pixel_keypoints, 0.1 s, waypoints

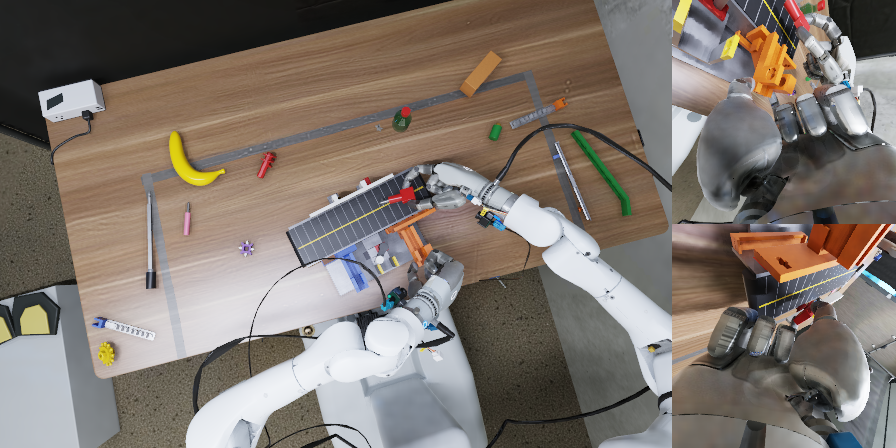R 163 -64 1007, -71 38 59, 15 90 -41, 28, tips -62 -146 230, -60 -183 230, -28 -145 132, -7 -147 129, 13 -153 122. L 189 81 991, -30 -60 75, 90 -43 1, 27, tips -67 149 217, -68 188 220, -33 152 123, -12 154 120, 8 159 113. Camera 1133, 0 -11 -99

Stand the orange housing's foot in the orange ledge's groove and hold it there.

R620421500572451494573463506t500500500i500500500 L610613513588552512580558513i500500500m500500500
